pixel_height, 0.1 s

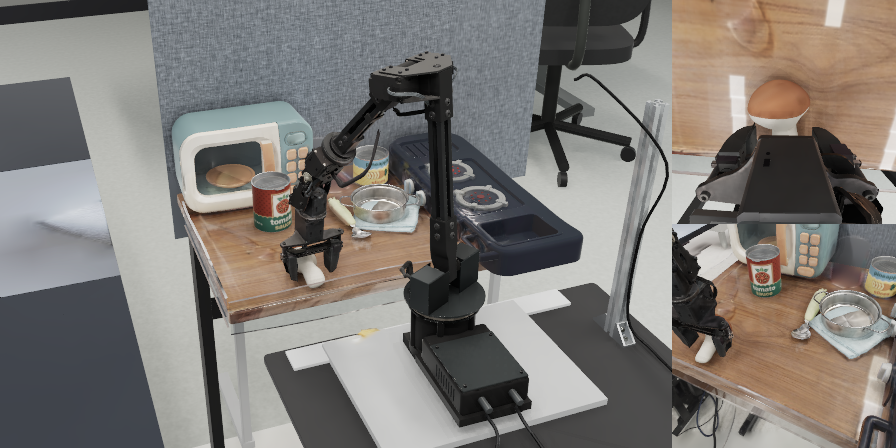R -42 703 1099, -3 100 6, 90 1 43, 52. Camera 729, 0 50 87, 100 1 0

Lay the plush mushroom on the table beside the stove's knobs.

R311268024499500500500
